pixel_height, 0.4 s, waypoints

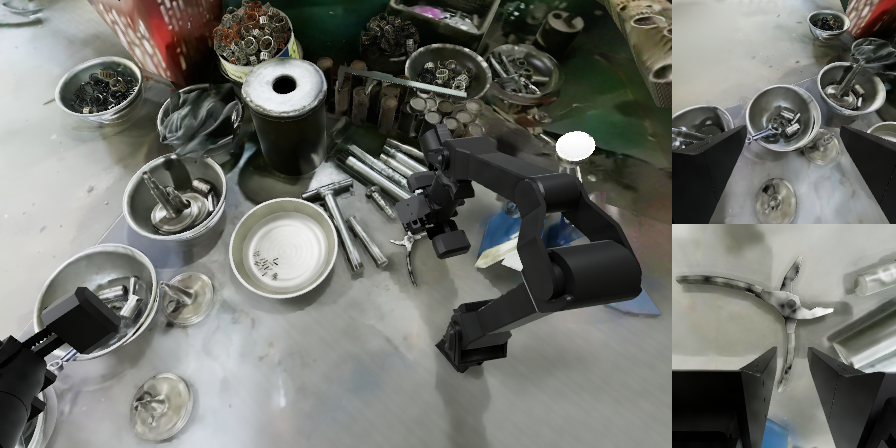R 200 654 309, 2 100 -3, -24 4 97, 28. L -352 404 56, -48 67 57, 76 0 64, 86. Camera 690, 0 90 44, 100 0 0

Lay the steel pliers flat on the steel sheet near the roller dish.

R426234010500502500501 L035334286500500500501
